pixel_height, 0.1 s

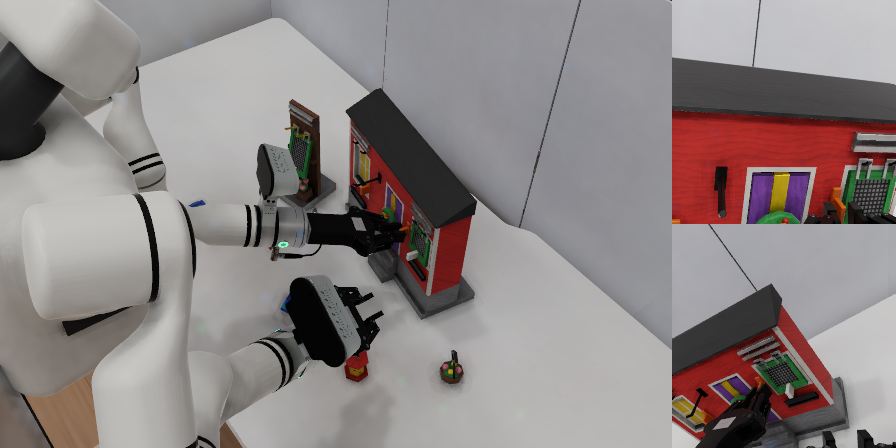R 43 828 618, 56 46 69, 48 50 -72, 22. L 87 849 770, 95 26 17, 22 -14 -97, 14. Camera 989, 0 73 68, 100 0 0

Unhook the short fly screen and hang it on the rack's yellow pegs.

R369308161500500500499 L391232143500500500501
